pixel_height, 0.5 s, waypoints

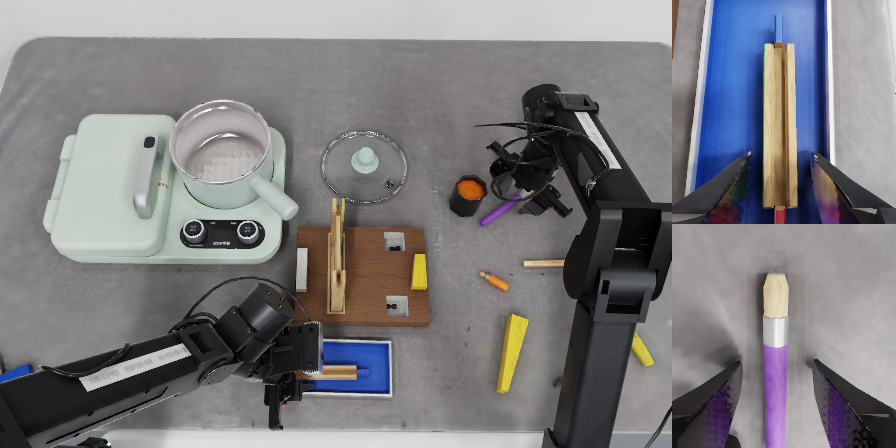R 337 836 455, 1 100 0, 60 -1 -80, 42. L -23 829 153, 53 85 1, 1 0 -100, 33. Camera 849, 2 90 44, 100 -3 0

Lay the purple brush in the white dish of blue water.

R512201013500500501458 L307373020500500500499
